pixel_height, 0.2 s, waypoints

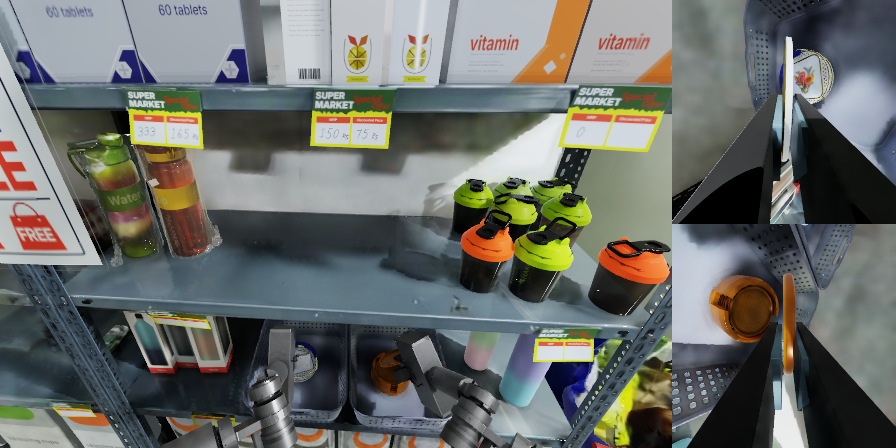R 160 674 506, -25 64 73, -39 -75 53, 6. L -114 666 511, -1 68 73, -1 73 -68, 5. Base. Camera 823, 0 50 87, 100 0 0

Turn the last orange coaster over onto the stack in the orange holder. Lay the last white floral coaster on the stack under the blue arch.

R403359147498502503494 L289355154499500500495 B500500500
